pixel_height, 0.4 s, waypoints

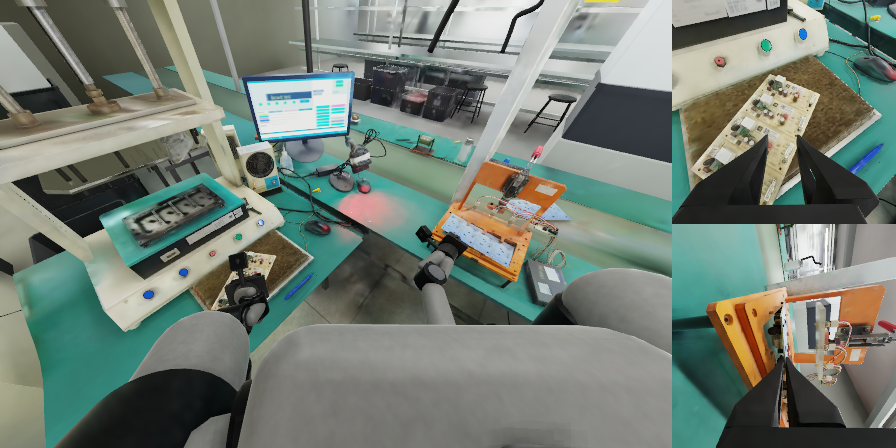R 407 552 467, 66 17 74, 23 -97 1, 3. L -264 594 333, -26 62 74, 95 1 32, 35. Base. Camera 640, 0 72 70, 100 0 0

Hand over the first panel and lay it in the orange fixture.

R457235099503500499497 L251280046500500500501 B500500500
